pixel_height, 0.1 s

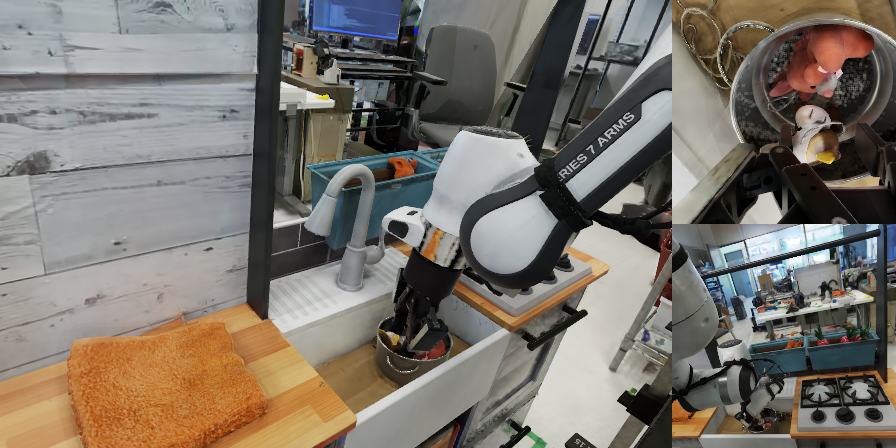R 163 449 524, -12 99 3, 16 5 -99, 51. Camera 519, 6 44 89, 99 -13 0

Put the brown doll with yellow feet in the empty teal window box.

R397344060502500500501
